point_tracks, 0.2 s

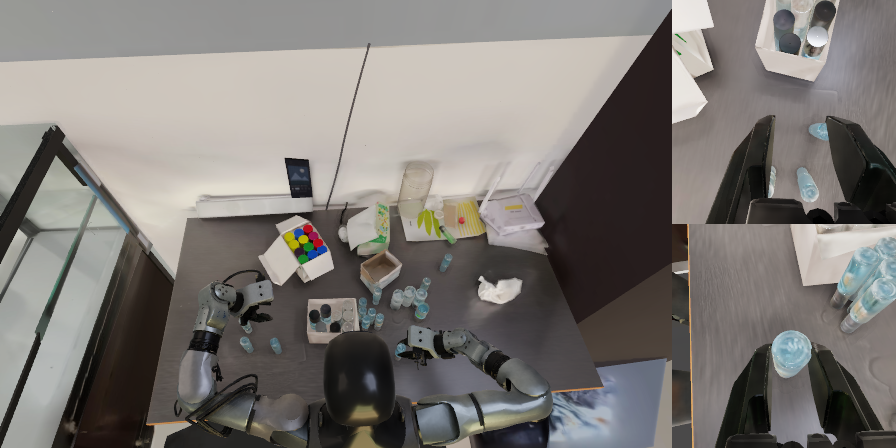R 174 332 979, -75 30 59, 13 -81 58, 22. L -172 222 940, 57 37 74, 21 80 -57, 34. Camera 1092, 0 -57 -82
0: (443.6, 344.1, 0.909)
1: (401.6, 357.1, 0.967)
2: (402.0, 341.4, 0.991)
10: (231.7, 301.1, 0.852)
11: (269.5, 321.4, 0.925)
12: (267.1, 301.5, 0.956)

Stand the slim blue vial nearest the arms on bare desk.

0: (453.5, 344.1, 0.915)
1: (411.2, 355.0, 0.976)
2: (411.1, 343.6, 0.993)
10: (231.7, 301.0, 0.852)
11: (269.4, 321.5, 0.925)
12: (267.1, 301.4, 0.956)
